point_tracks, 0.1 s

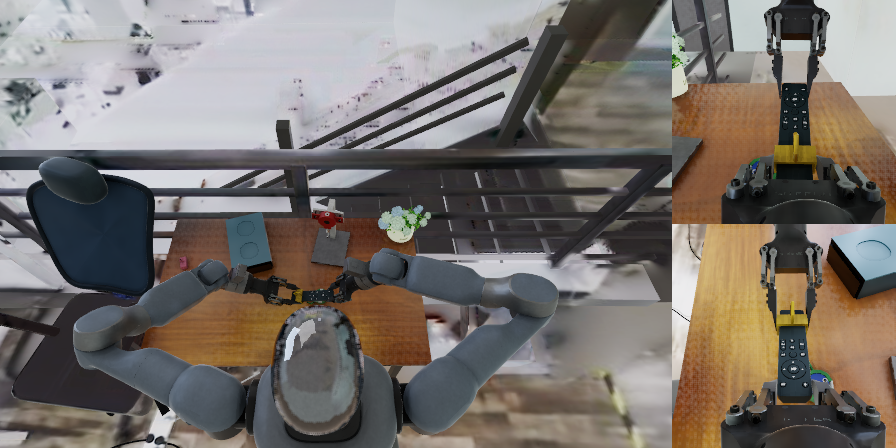R -24 237 1199, -56 41 72, 9 -83 54, 37. L -126 249 1232, 89 30 34, -7 83 -55, 44. Camera 1268, -1 -55 -84
0: (350.0, 284.8, 1.112)
1: (328.1, 303.3, 1.183)
2: (329.8, 287.2, 1.214)
10: (265.6, 288.2, 1.192)
11: (297.9, 305.6, 1.214)
12: (300.4, 287.9, 1.250)

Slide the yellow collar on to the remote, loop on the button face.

0: (349.6, 284.9, 1.111)
1: (328.1, 298.2, 1.192)
2: (328.6, 292.6, 1.203)
10: (266.7, 288.2, 1.188)
11: (300.1, 299.5, 1.221)
12: (300.9, 294.0, 1.232)
